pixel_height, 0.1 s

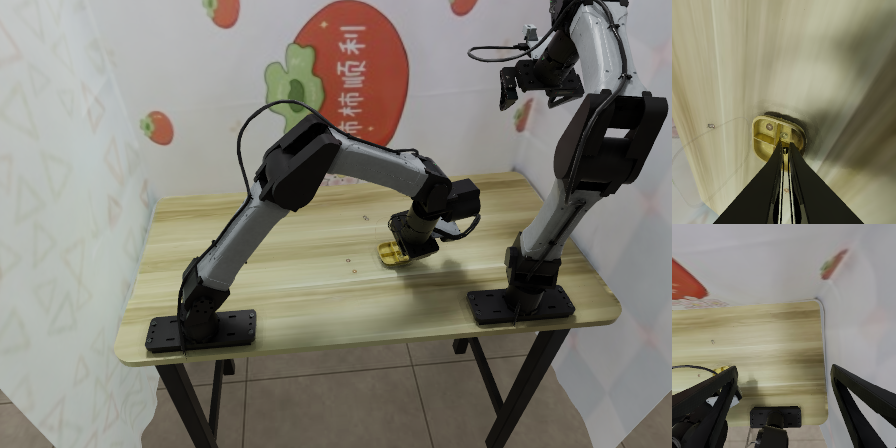R 382 413 838, -4 89 46, 100 1 8, 98. L 149 688 699, -7 93 37, 34 37 -87, 8. Camera 724, 0 66 75, 100 0 0

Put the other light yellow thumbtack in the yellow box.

R527103312500500500500 L406249040503499501492
